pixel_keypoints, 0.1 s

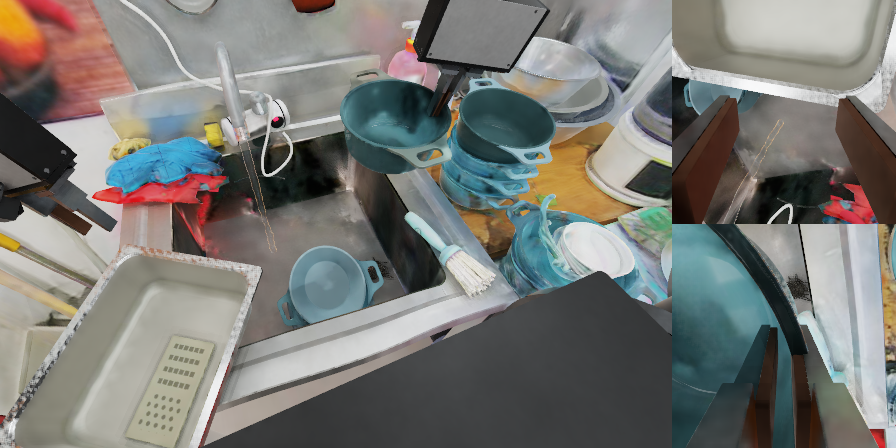R 165 -191 525, -19 57 80, 97 1 22, 5. L -314 -1 412, 35 59 73, -93 11 35, 41. Base. Head -22 53. Camera 772, 1 -61 -79

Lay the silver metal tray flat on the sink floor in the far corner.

R674193496623309504634311499 L134434534220534521250529513 B500500500
